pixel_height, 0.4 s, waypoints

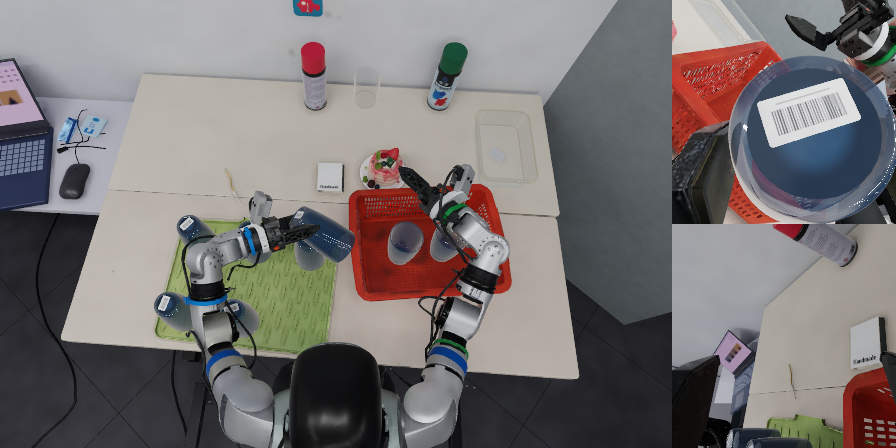R 156 765 430, -56 21 80, 50 86 12, 81. L -48 794 340, 93 9 35, 31 -72 -62, 64. Camera 1015, 0 92 39, 100 0 0

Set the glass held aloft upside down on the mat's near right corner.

R412178248499500499501 L305265191530524538483
